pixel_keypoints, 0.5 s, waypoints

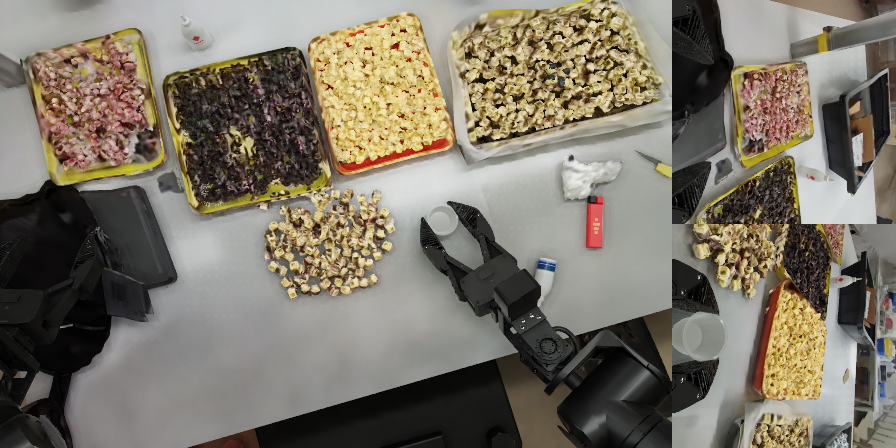R 157 -14 831, -45 -73 52, 85 -53 -1, 42. L -387 12 760, 4 -76 65, 100 -2 -8, 92. Camera 861, -7 -9 -99

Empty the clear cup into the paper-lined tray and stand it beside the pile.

R647577500578508500625465500
